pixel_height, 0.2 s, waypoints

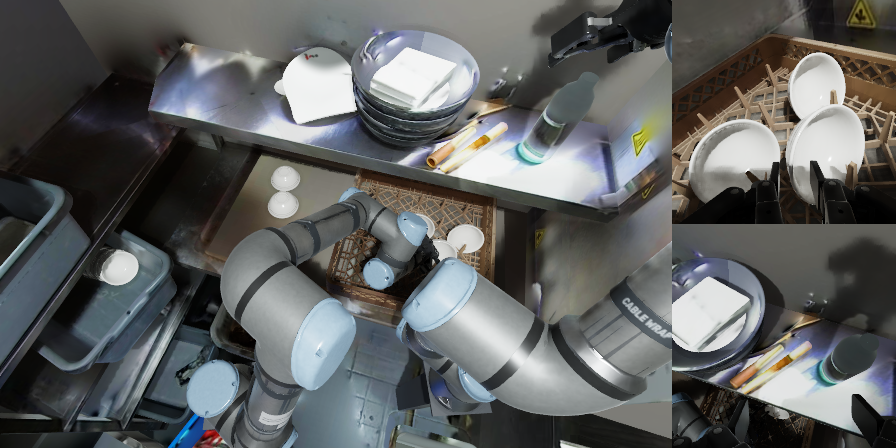R 370 317 478, -1 86 51, 100 -3 7, 88. L 280 950 478, 58 61 55, 51 25 -82, 30. Camera 1063, 0 86 51, 100 0 0

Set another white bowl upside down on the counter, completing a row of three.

R579059746500500500501 L427245099500500500490
